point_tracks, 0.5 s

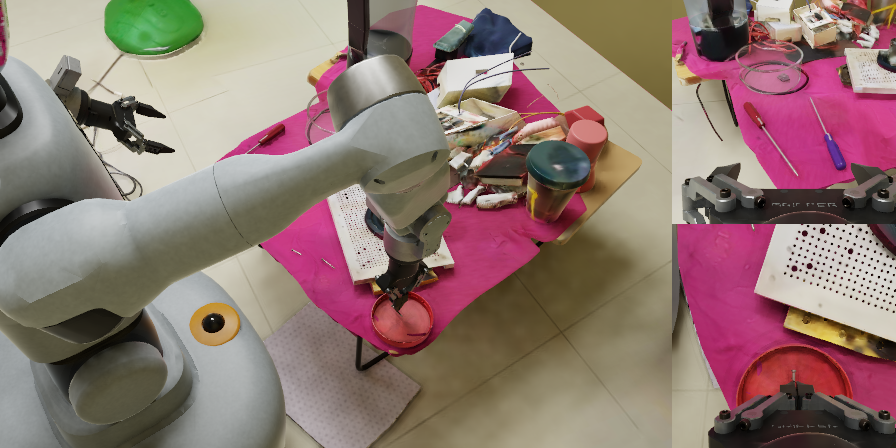R 110 151 1191, -1 64 77, 84 -41 35, 2. L -332 -180 1318, 76 17 62, 32 74 -60, 102. Camera 1038, 0 -64 -77
0: (402.8, 268.9, 1.099)
1: (392.1, 310.4, 1.188)
2: (401.8, 304.9, 1.195)
10: (111.5, 117.8, 1.243)
11: (175.5, 154.5, 1.281)
12: (165.0, 114.6, 1.354)

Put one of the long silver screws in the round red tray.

0: (403.7, 271.2, 1.102)
1: (390.3, 313.9, 1.189)
2: (405.2, 305.3, 1.201)
